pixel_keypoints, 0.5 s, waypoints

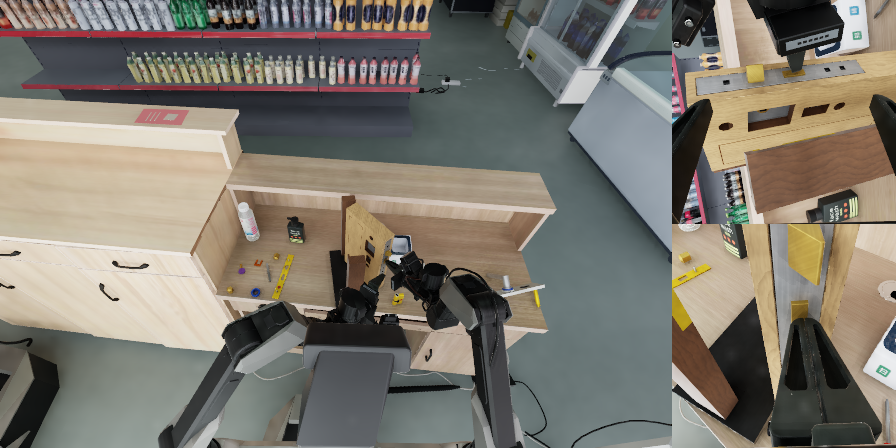R 167 125 965, -58 -45 68, 81 -44 39, 0. L 120 182 849, 61 -36 70, -13 83 54, 89. Camera 1013, 0 -65 -76

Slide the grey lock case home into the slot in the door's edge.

R580591502549560502554555502 L517634501539616498546578503
